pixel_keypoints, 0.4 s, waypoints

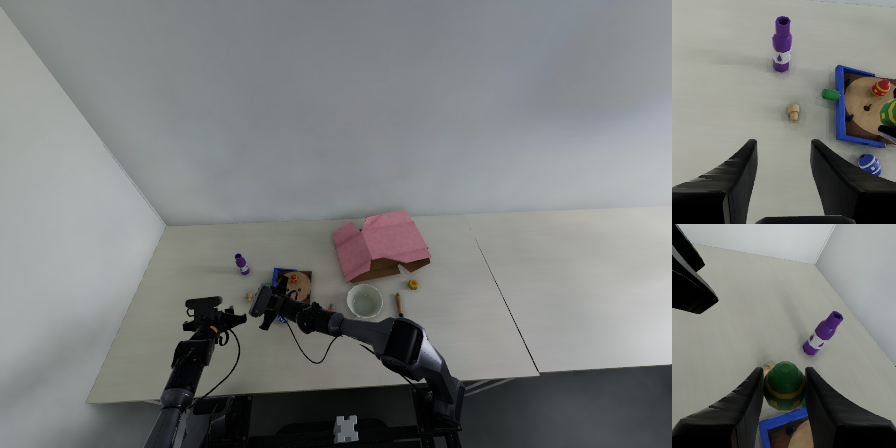R -241 230 854, -77 -7 64, 33 -90 30, 30. L -340 263 809, -11 -9 99, 99 -9 10, 40. Camera 987, 2 -64 -77

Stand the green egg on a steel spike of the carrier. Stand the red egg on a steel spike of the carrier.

R452612572430593576439581576 L374659500397628499380632501
